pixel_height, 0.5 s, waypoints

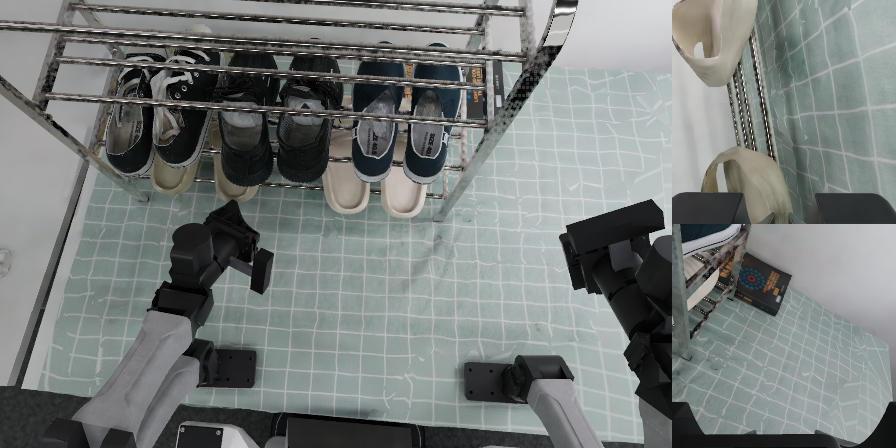R 379 633 162, 6 59 81, 89 -40 22, 49. L -204 818 289, 38 50 78, -20 87 -46, 11. Camera 915, 0 96 30, 100 0 0

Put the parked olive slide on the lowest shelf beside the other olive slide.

R593246282500500500501 L230211088496498501499
